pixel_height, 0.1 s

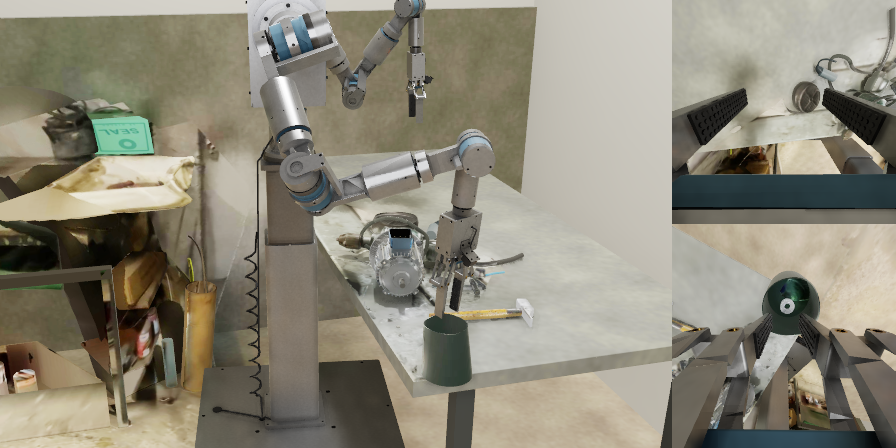R 230 710 1441, -7 99 9, -77 0 -64, 36. L 253 533 2412, 3 100 -2, 12 -2 -99, 93. Base. Camera 857, 0 34 94, 100 0 0

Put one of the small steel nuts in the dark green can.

R445295152500470498487 L416121324500500500500
